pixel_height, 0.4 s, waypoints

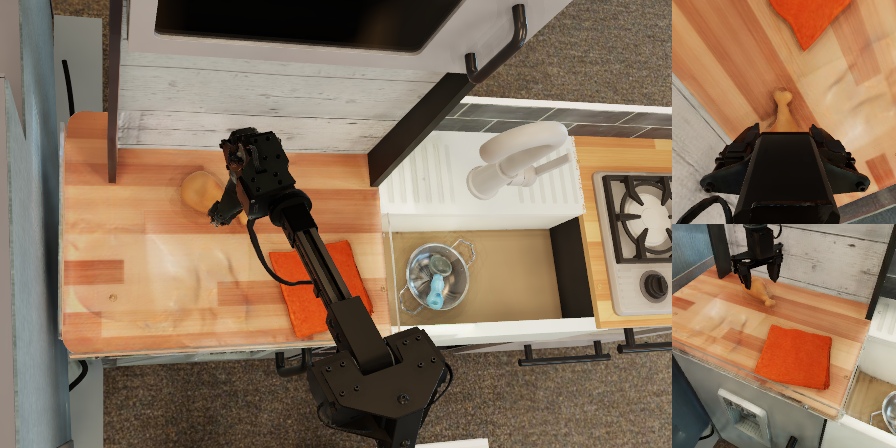R 122 834 255, -2 100 -1, -45 -2 -89, 47. Camera 1025, 28 93 26, 96 -29 0

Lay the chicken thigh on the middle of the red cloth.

R225203161500500500501
